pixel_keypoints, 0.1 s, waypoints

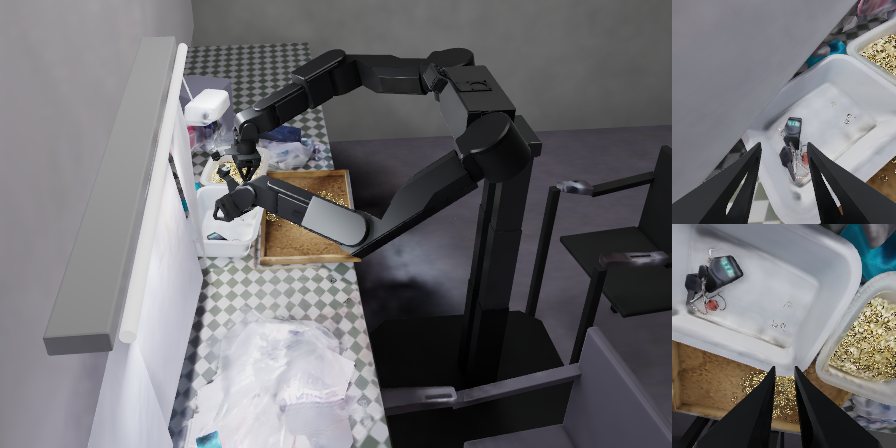R -263 -134 2117, -8 84 54, -35 -53 77, 21. L -305 -31 1969, -64 34 69, 58 -37 72, 51. Camera 1216, 0 -83 -56

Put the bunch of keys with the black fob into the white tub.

done
